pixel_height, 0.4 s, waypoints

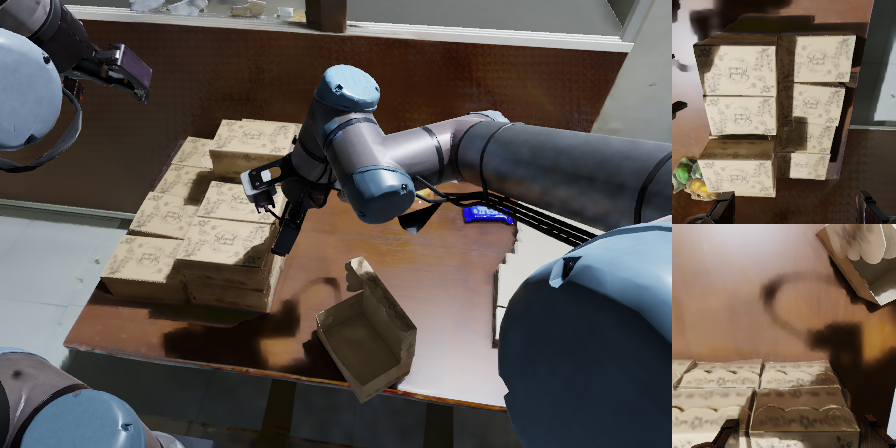R -98 593 516, -37 93 5, -15 0 -99, 88. L -302 338 540, 7 87 50, -99 1 13, 88. Camera 764, -1 74 67, 100 1 0

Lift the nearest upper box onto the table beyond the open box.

R279235168500498500500 L135125370489540521500
